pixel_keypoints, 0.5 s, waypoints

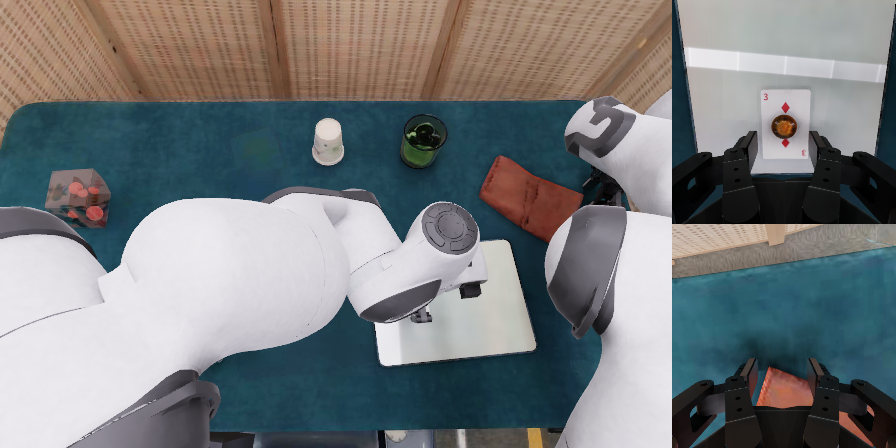R 537 -60 952, 1 39 92, -12 92 -38, 45. L 137 129 834, 1 38 92, 10 92 -38, 46. Camera 891, -1 -38 -92

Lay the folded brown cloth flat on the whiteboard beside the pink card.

R784418511751438511754483508 L585577500577629501571580499
